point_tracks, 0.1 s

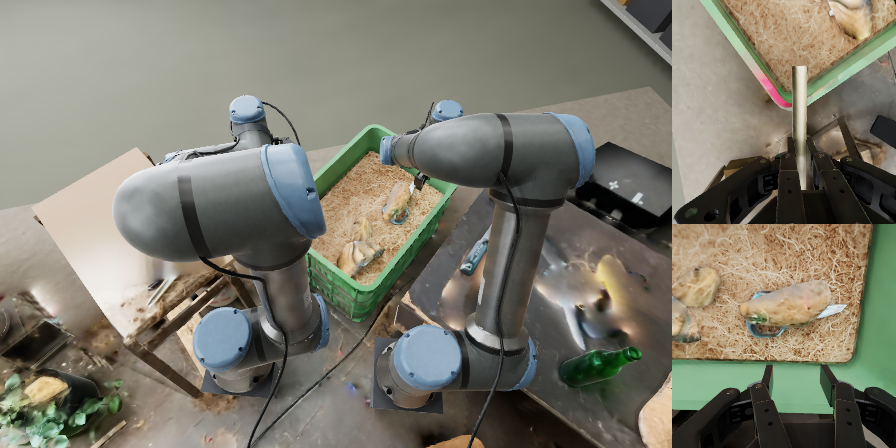R 291 -139 1264, -3 51 86, 60 -68 42, 50. L -203 -94 1089, -2 50 86, 29 83 -48, 13. Camera 973, 2 -51 -86
0: (432.0, 158.6, 1.161)
1: (417.9, 189.0, 1.249)
2: (428.4, 175.7, 1.279)
10: (259.0, 164.8, 0.985)
11: (266.4, 196.0, 1.081)
12: (264.1, 187.0, 1.097)

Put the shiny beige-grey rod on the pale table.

0: (424.5, 169.3, 1.218)
1: (411.8, 197.8, 1.306)
2: (421.4, 184.5, 1.336)
10: (227.8, 168.8, 0.975)
11: (237.8, 198.1, 1.074)
12: (236.6, 192.4, 1.083)
